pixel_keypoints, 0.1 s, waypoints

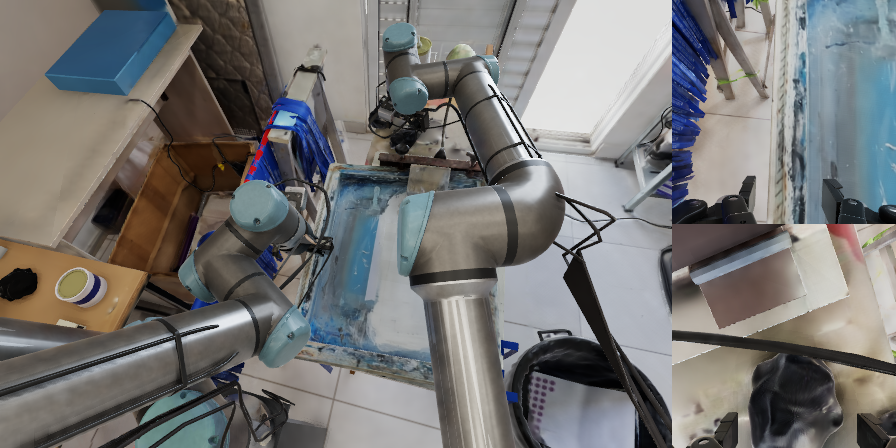R 202 -274 1015, 21 42 88, -80 -45 40, 88. L -60 60 783, 18 29 94, 97 9 -21, 53. Camera 752, -13 -52 -84

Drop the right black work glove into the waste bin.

R566325517584378515552359514 L459519500487540501460536499
